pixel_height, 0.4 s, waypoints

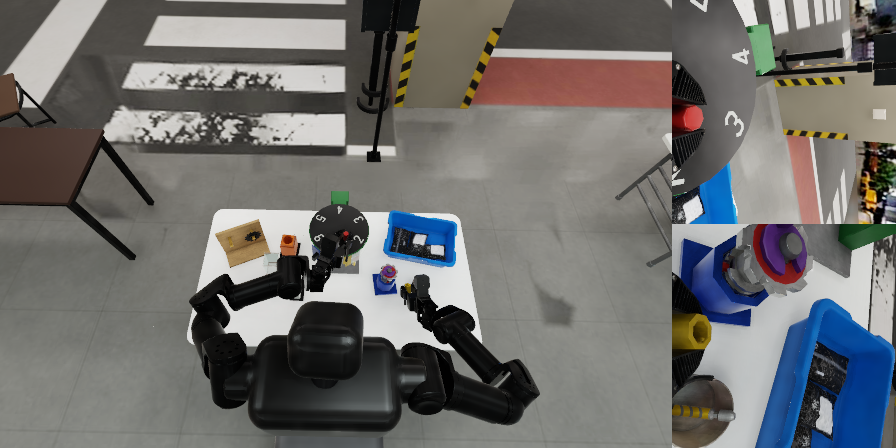R 304 1370 499, -15 72 68, 98 4 18, 24. L 49 1127 614, 41 34 84, 90 -1 -44, 19. Camera 1473, 1 86 51, 100 -1 0

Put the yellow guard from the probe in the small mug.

R419282099491509495486 L346235347500500500494
